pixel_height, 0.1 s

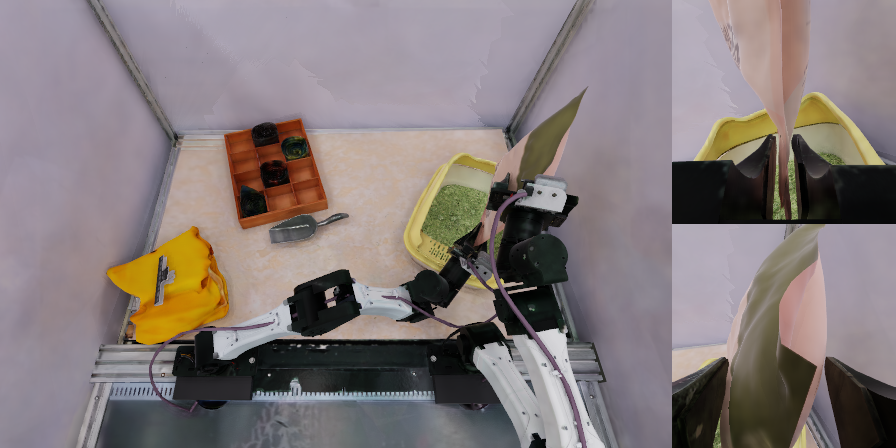R 343 574 416, 33 -23 91, 92 -15 -37, 74. L 314 763 418, 59 -44 67, 80 25 -54, 10. Camera 970, -3 87 50, 100 3 0

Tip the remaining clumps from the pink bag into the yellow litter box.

R528180399502497499459 L486224237504503493490
